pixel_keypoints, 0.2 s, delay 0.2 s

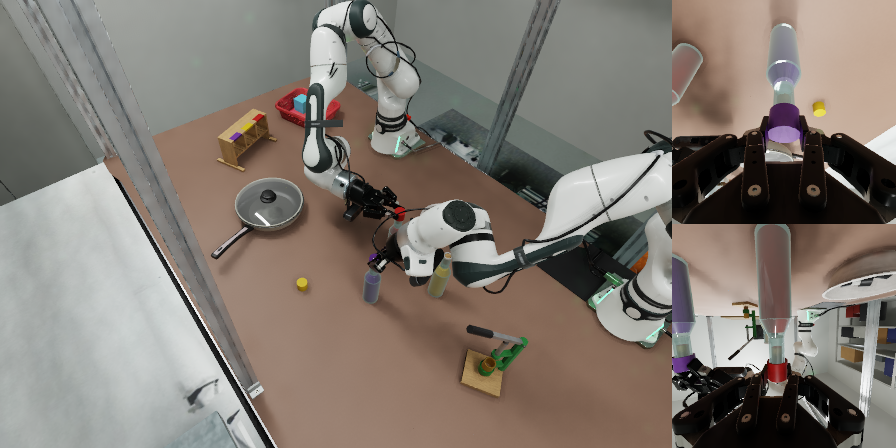R 191 -35 1214, 80 46 -39, 60 -61 52, 34. L 110 100 1094, -40 33 85, -60 61 -52, 34. Camera 1100, 0 -65 -76

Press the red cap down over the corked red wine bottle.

R529463509559491516563485502 L561541511537562519540555502
